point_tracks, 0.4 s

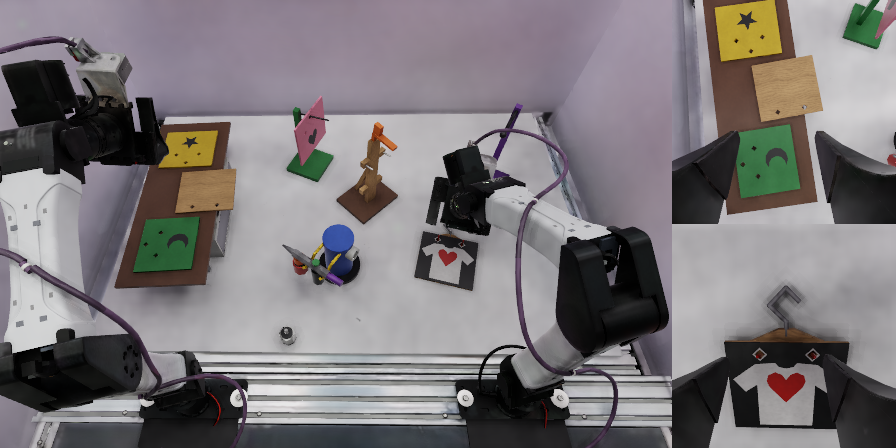R 264 -2 895, 14 1 99, 97 21 -14, 77. L -330 -135 681, 9 -37 92, 100 5 -8, 64. Camera 827, -3 -54 -84
0: (462.2, 222.1, 0.776)
1: (431.4, 218.4, 0.902)
2: (474.9, 227.6, 0.888)
10: (98.9, 161.2, 0.570)
11: (167.7, 146.5, 0.677)
12: (120.8, 144.7, 0.684)

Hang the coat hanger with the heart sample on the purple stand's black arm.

0: (470.6, 207.8, 0.771)
1: (435.9, 225.2, 0.891)
2: (480.9, 233.9, 0.874)
10: (98.9, 161.3, 0.570)
11: (167.5, 146.5, 0.677)
12: (121.0, 144.8, 0.684)
